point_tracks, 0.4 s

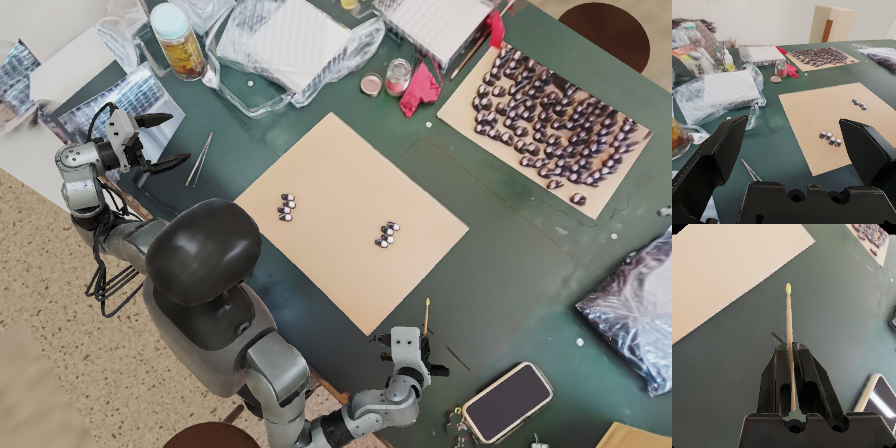R 167 220 1034, 35 -47 81, 91 -3 -41, 4. L -287 -156 971, 87 -33 38, 45 84 -29, 82. Camera 1113, 0 -29 -96
0: (408.3, 383.4, 0.937)
1: (417.5, 338.8, 1.039)
2: (429.5, 339.6, 1.029)
10: (107.4, 156.1, 0.926)
11: (186.4, 160.3, 0.956)
12: (165.9, 115.0, 0.986)

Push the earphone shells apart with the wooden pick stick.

0: (419.0, 356.8, 0.934)
1: (422.6, 316.6, 1.041)
2: (432.0, 313.6, 1.032)
